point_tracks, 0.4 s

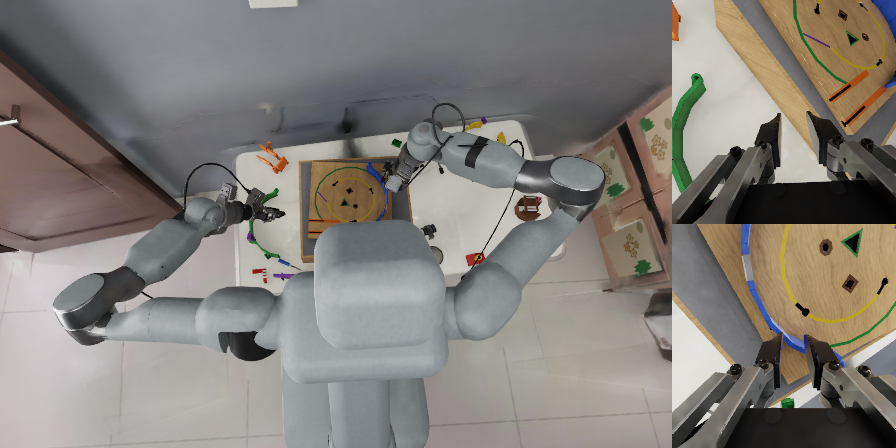R 166 -139 1241, -23 22 95, -87 -48 -11, 23. L -188 -39 1245, 58 -2 81, 76 37 -54, 24. Camera 1316, 0 -31 -95
0: (399.5, 170.1, 1.127)
1: (390.8, 185.9, 1.243)
2: (379.8, 179.7, 1.238)
10: (253.1, 212.4, 1.148)
11: (284.7, 214.9, 1.234)
12: (275.9, 210.3, 1.257)

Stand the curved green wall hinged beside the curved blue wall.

0: (404.5, 159.4, 1.134)
1: (391.4, 174.8, 1.249)
2: (381.2, 167.3, 1.241)
10: (244.0, 219.0, 1.148)
11: (272.2, 218.8, 1.248)
12: (261.9, 216.2, 1.265)
